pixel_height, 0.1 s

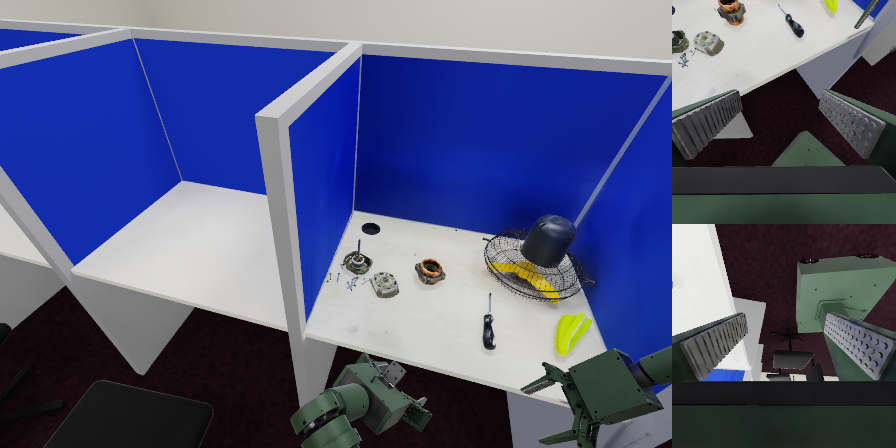R 415 728 263, -47 88 3, -7 0 -100, 85. L 140 658 295, 47 77 44, 69 0 -73, 85. Base. Head 0 39. Camera 845, 0 63 77, 100 -1 0

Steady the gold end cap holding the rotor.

R533416117 L403384186 B509496505
